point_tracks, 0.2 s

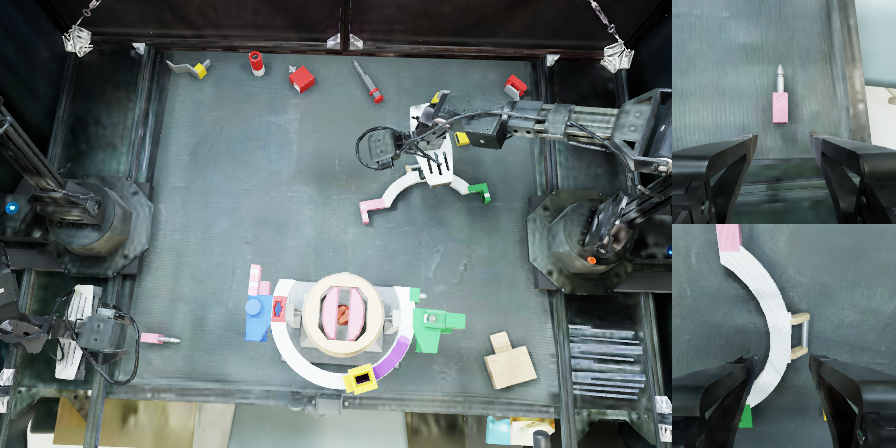R 170 -116 998, -2 26 97, -17 -95 25, 38. L -380 203 927, 49 29 82, -9 95 -28, 43. Camera 1008, 0 -27 -96
0: (437.4, 138.2, 0.882)
1: (427.3, 178.2, 0.991)
2: (420.9, 150.3, 1.006)
10: (63.1, 328.6, 0.828)
11: (120.9, 354.9, 0.918)
12: (128.3, 319.3, 0.936)

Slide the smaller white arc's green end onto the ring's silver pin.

0: (436.3, 141.0, 0.891)
1: (428.2, 180.8, 0.999)
2: (421.8, 153.6, 1.015)
10: (65.2, 326.2, 0.831)
11: (123.3, 352.0, 0.921)
12: (130.4, 316.1, 0.938)
